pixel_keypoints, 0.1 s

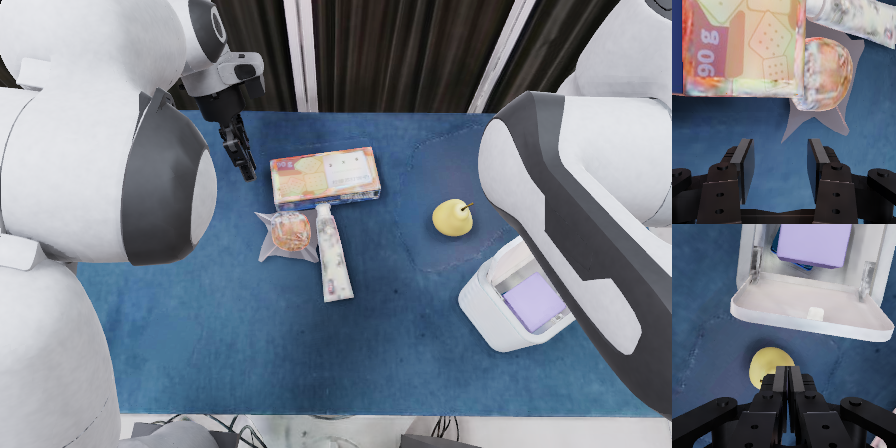R 256 -33 625, 3 37 93, -74 64 -23, 2. L -160 -104 855, 25 78 57, 15 55 -82, 32. Camera 853, 0 -37 -93

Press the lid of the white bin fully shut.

R709412571679465559669485556 L388324500413424503413407497
